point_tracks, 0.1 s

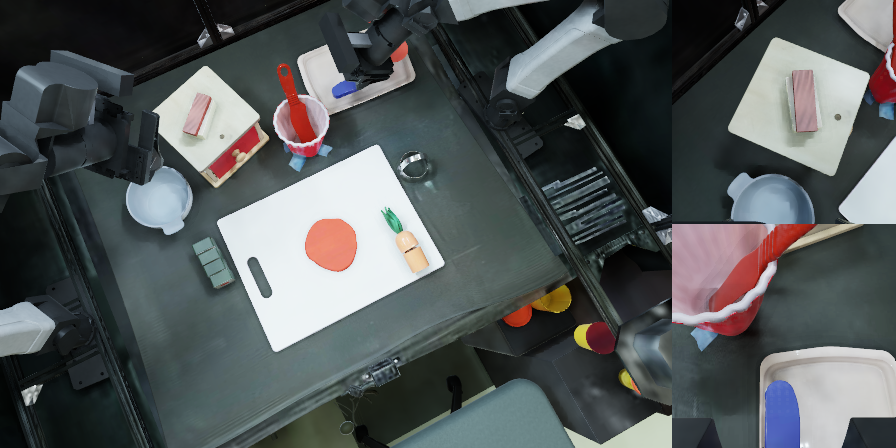R 46 -277 853, -53 31 79, -37 -92 12, 22. L -307 -103 675, 19 -34 92, 94 34 -6, 74. Camera 852, 0 -20 -98
0: (399.7, 40.5, 0.758)
1: (363.8, 89.9, 0.850)
2: (355.7, 70.8, 0.856)
10: (78.0, 175.3, 0.564)
11: (163.1, 166.6, 0.671)
12: (107.3, 146.0, 0.678)

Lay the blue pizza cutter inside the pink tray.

0: (384.3, 38.2, 0.792)
1: (344.4, 74.1, 0.885)
2: (342.4, 64.7, 0.886)
10: (77.8, 175.2, 0.564)
11: (163.0, 166.6, 0.671)
12: (107.2, 146.1, 0.677)
